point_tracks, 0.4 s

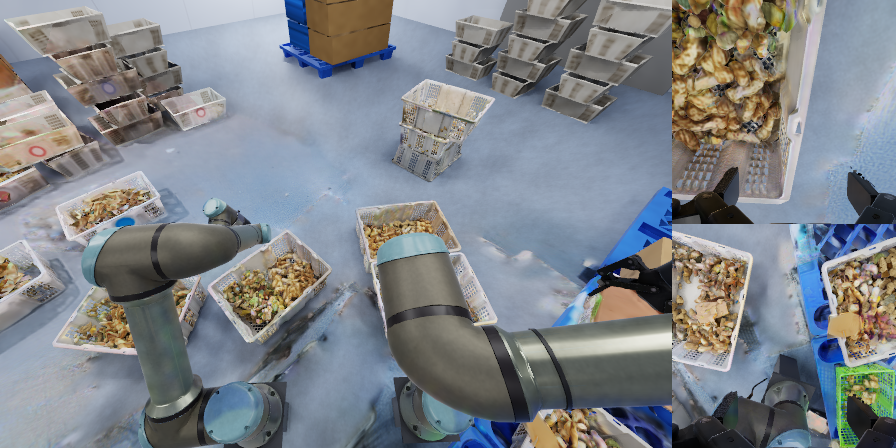R 535 176 486, -18 67 72, 37 72 -58, 88. L -368 58 1184, 23 37 90, -77 -50 40, 88. Camera 1238, -1 -63 -78
0: (688.6, 284.5, 0.399)
1: (588.0, 291.0, 0.517)
2: (644.9, 343.7, 0.454)
10: (243.0, 227.1, 1.076)
11: (250.0, 230.6, 1.206)
12: (264.9, 242.4, 1.163)

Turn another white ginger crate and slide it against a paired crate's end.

0: (688.4, 284.4, 0.399)
1: (588.0, 290.9, 0.517)
2: (644.8, 343.6, 0.454)
10: (242.8, 239.2, 1.142)
11: (251.4, 240.8, 1.273)
12: (263.7, 253.6, 1.224)
